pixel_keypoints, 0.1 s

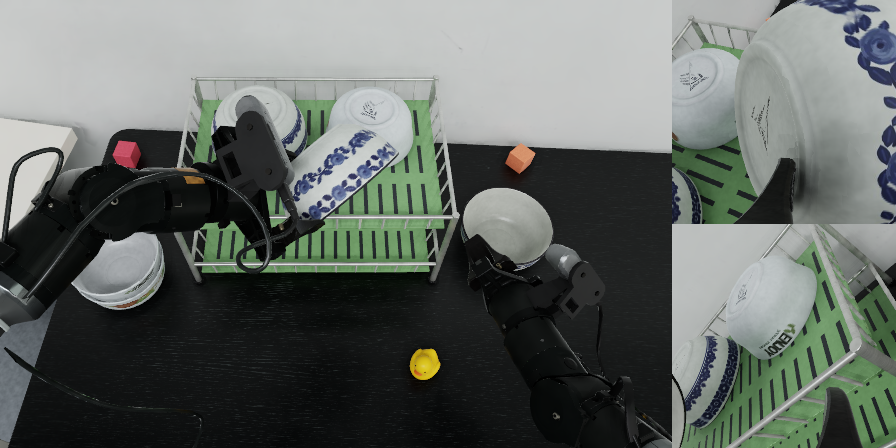R 188 39 699, -21 -64 74, 61 51 61, 40. L -41 -34 605, 67 -6 74, 38 88 -27, 80. Camera 859, 1 -52 -85

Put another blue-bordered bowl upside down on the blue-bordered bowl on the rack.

R698629535643521552671559541 L361429518454451547432364505
